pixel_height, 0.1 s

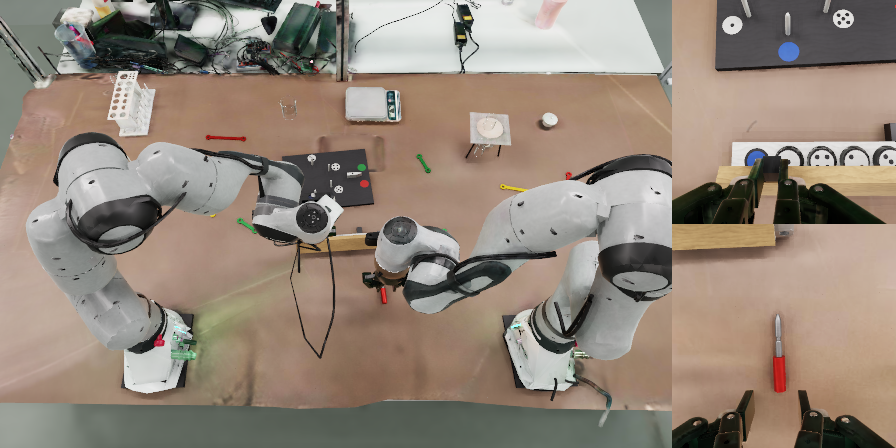R 134 1200 413, 0 100 0, 100 0 6, 41. L -71 1202 574, -3 95 32, 100 1 7, 16. Camera 1286, 0 89 45, 100 0 0

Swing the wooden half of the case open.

R386287087500500500499 L310240089529500501484
